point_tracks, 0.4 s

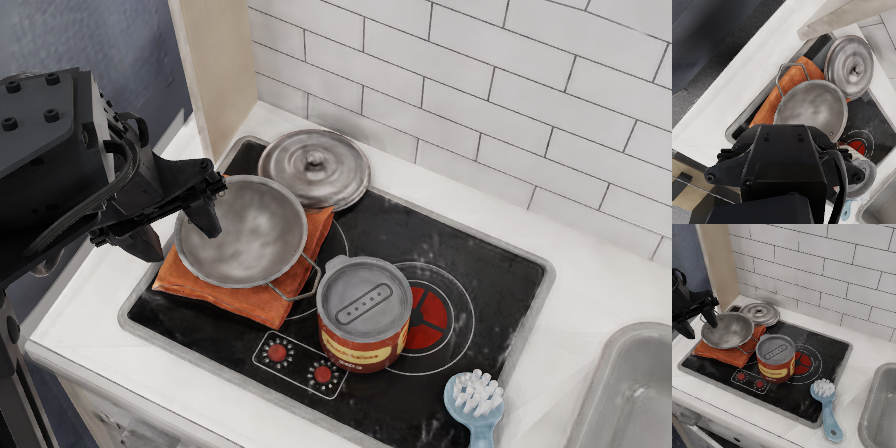R -112 4 701, 28 42 86, 91 -40 -10, 35. Camera 666, 0 -52 -85
0: (92.5, 147.1, 0.598)
1: (141.8, 245.5, 0.704)
2: (211.8, 213.8, 0.699)

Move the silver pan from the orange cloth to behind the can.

0: (99.0, 163.8, 0.612)
1: (145.9, 258.3, 0.718)
2: (214.6, 227.5, 0.713)
